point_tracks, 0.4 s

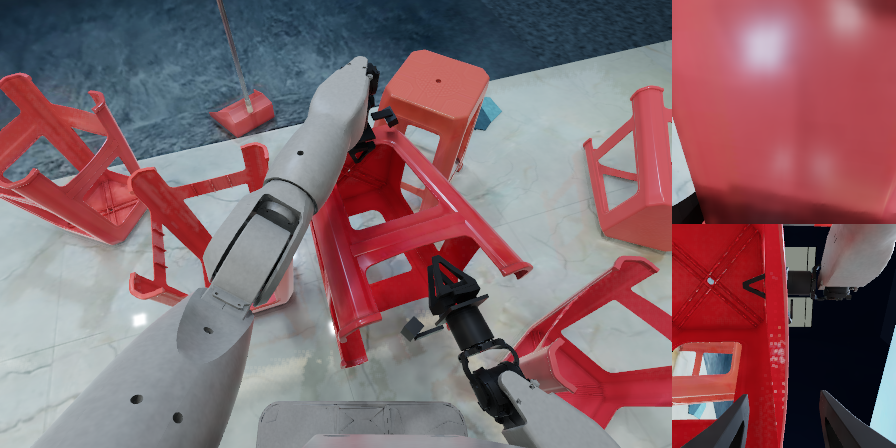R 181 77 603, -32 -81 49, -2 -52 -86, 44. L 43 -191 858, -1 47 88, 32 84 -44, 66. Base. Camera 1169, 0 -50 -87
0: (470.5, 330.4, 0.543)
1: (431.8, 273.5, 0.630)
2: (440.3, 259.1, 0.575)
10: (355.8, 114.7, 0.752)
11: (358.6, 162.6, 0.839)
12: (347.1, 138.0, 0.877)
base: (0.000, 0.000, 0.000)

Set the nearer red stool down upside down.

0: (456.5, 302.6, 0.567)
1: (421.1, 251.5, 0.654)
2: (428.3, 235.4, 0.598)
10: (355.8, 114.7, 0.752)
11: (355.8, 156.6, 0.848)
12: (349.7, 143.6, 0.868)
